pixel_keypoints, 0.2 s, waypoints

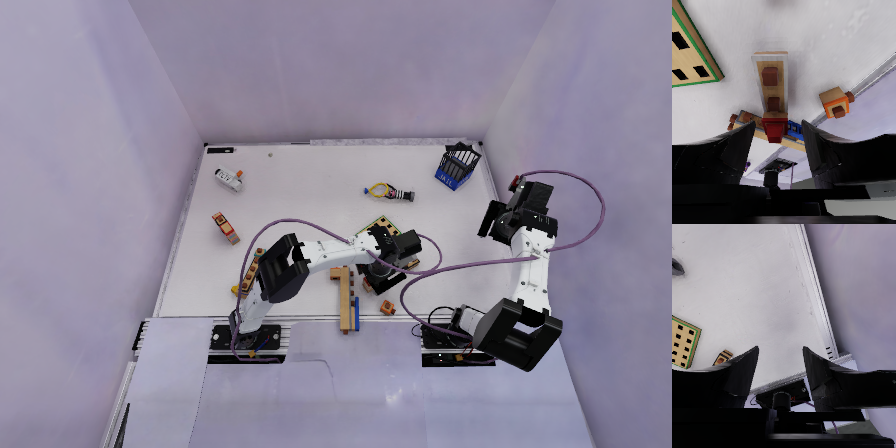R 458 35 886, 23 -1 97, 91 34 -21, 70. L 102 174 938, 9 43 90, 51 75 -41, 70. Camera 953, -2 -51 -86

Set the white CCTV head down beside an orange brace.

R671522500642509501677527499 L534561467543603466525561473
